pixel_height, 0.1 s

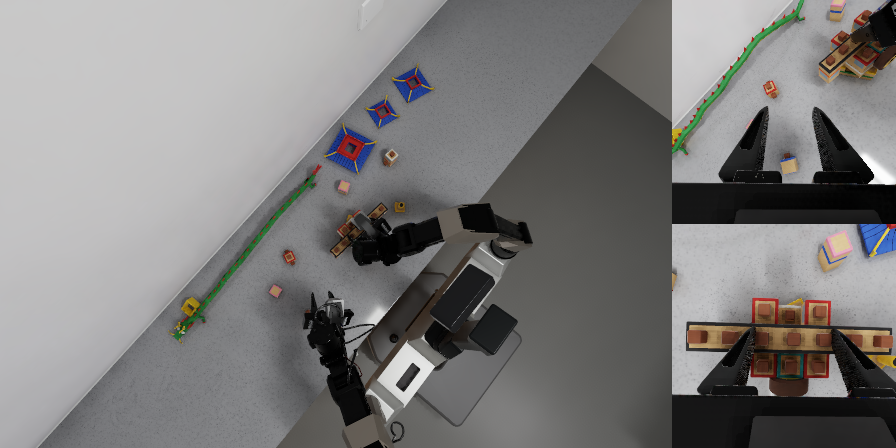R 69 1191 189, -43 77 47, 73 -1 68, 77. L -43 1090 -13, -23 56 80, 96 29 7, 45. Camera 1303, 0 99 17, 100 0 0

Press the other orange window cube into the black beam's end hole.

R359230113500497501459 L321296213500500500500
